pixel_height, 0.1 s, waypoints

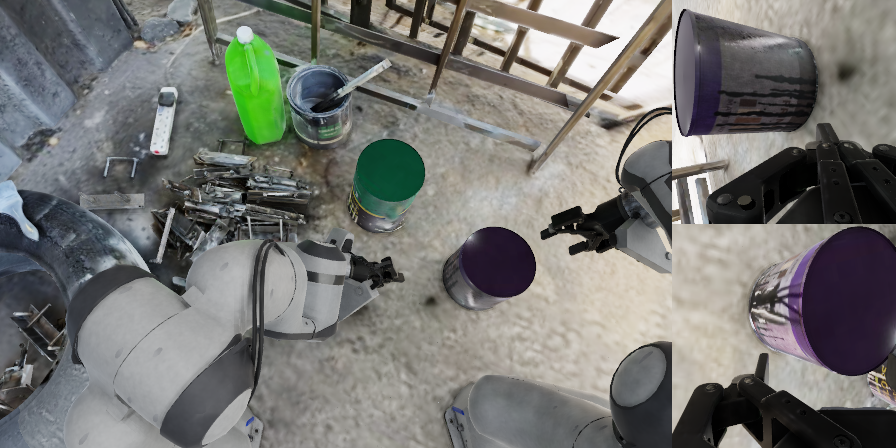R 480 892 320, -50 86 -9, -85 -47 22, 88. L 158 1012 278, 84 54 5, -51 83 -23, 0. Camera 1124, 1 93 38, 100 -1 0

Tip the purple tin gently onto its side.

R548251221521474492500 L424280052519510507500
